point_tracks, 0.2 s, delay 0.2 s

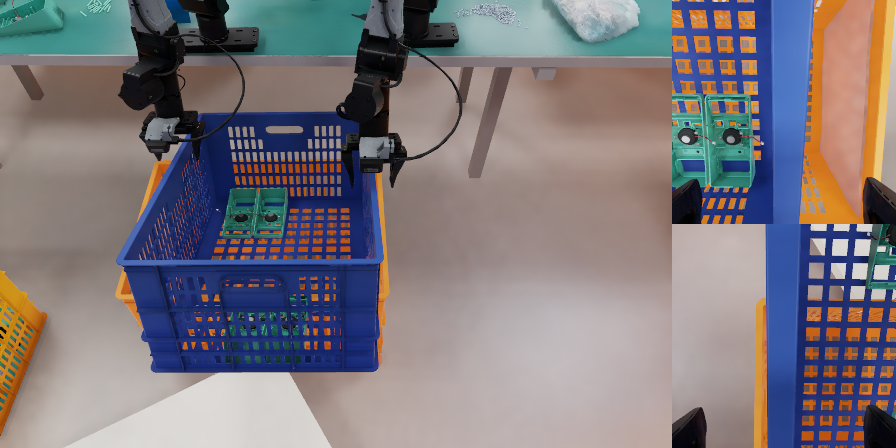R 73 -86 1042, 1 90 43, -100 2 -1, 77. L -348 -154 1154, 1 82 57, -100 2 -2, 80. Camera 704, -2 -62 -79
0: (373.7, 121.0, 0.991)
1: (396.9, 180.2, 1.042)
2: (348.4, 181.1, 1.041)
10: (167.9, 102.1, 1.086)
11: (155.3, 154.6, 1.153)
12: (201.1, 153.8, 1.155)

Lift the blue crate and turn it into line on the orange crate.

0: (373.6, 128.3, 0.998)
1: (396.4, 187.0, 1.048)
2: (348.6, 187.4, 1.050)
10: (168.3, 109.2, 1.091)
11: (155.7, 161.0, 1.158)
12: (200.7, 160.8, 1.158)
